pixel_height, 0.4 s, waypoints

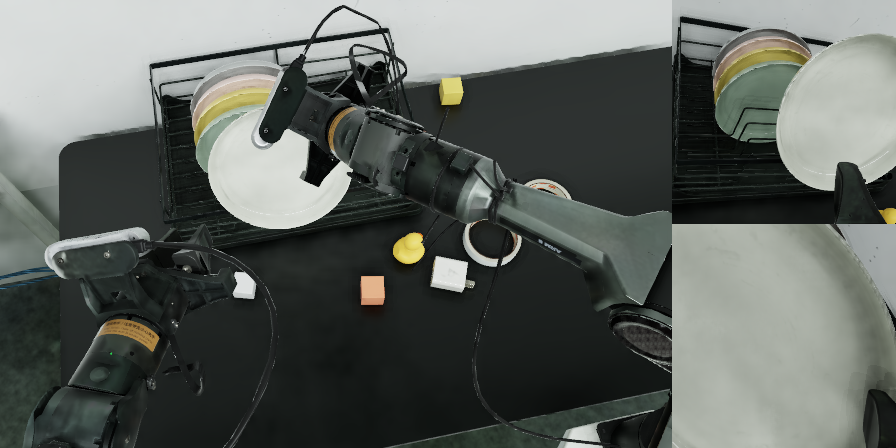R -22 629 429, -30 71 64, 44 -49 75, 4. L -151 581 245, 17 46 87, 95 -32 -2, 27. Camera 934, 0 91 41, 100 0 0

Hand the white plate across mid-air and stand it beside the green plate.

R271076325544488478496 L187242352501500500501
